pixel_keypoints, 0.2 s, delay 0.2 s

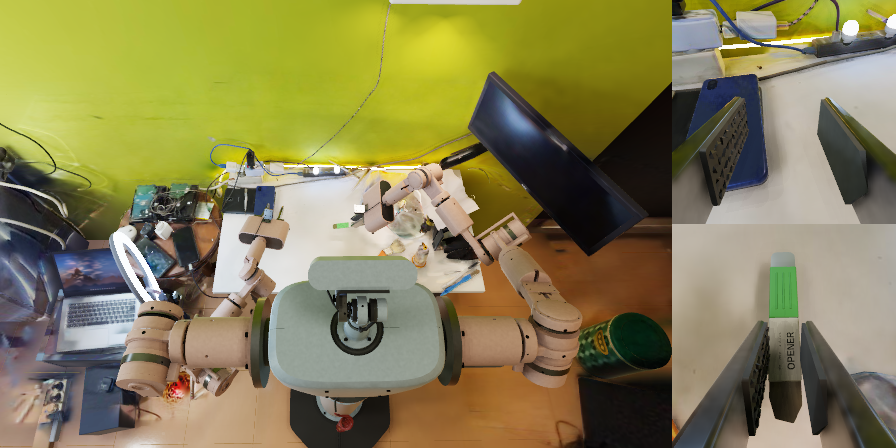R 68 -7 1379, -51 37 78, -2 -91 42, 18. L -221 -53 1415, 13 -60 79, 98 17 -3, 44. Camera 1291, 2 -47 -88

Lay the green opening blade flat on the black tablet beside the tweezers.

R535460485521496484517488478 L449530481476506471458492478
